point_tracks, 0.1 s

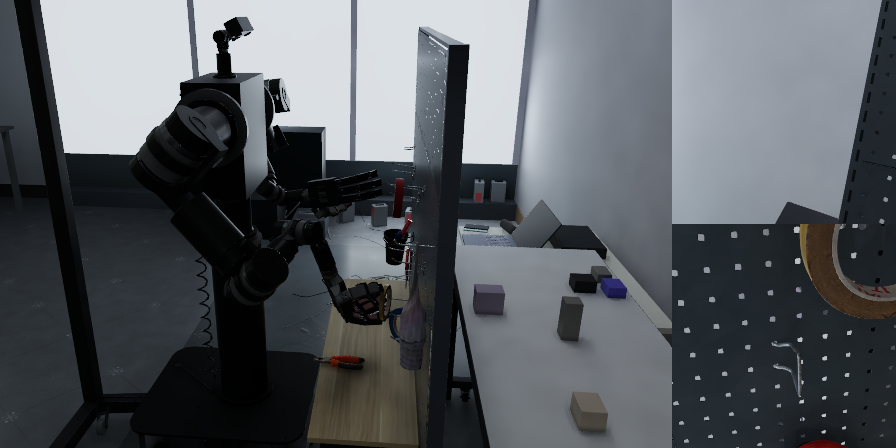R 135 212 1798, 77 60 -23, 22 9 97, 79, tips -40 87 159, 16 182 204, -13 194 170, -12 214 142. L 72 -113 2370, 78 61 14, -62 73 30, 122, tips -34 -91 164, 69 -223 214, 65 -250 189, 61 -267 155. Camera 1075, 0 -94 -34
0: (349.8, 269.5, 1.826)
1: (377.8, 294.3, 1.750)
2: (382.7, 293.4, 1.846)
3: (-0.040, 0.087, 0.159)
4: (0.016, 0.182, 0.204)
5: (-0.013, 0.194, 0.170)
6: (-0.012, 0.214, 0.142)
10: (330.6, 177.2, 2.353)
11: (343.0, 208.7, 2.392)
12: (365.2, 182.5, 2.348)
13: (-0.034, -0.091, 0.164)
14: (0.069, -0.223, 0.214)
15: (0.065, -0.250, 0.189)
16: (0.061, -0.267, 0.155)

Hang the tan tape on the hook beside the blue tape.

0: (353.7, 271.1, 1.826)
1: (381.8, 296.0, 1.751)
2: (386.4, 295.1, 1.847)
6: (-0.012, 0.213, 0.141)
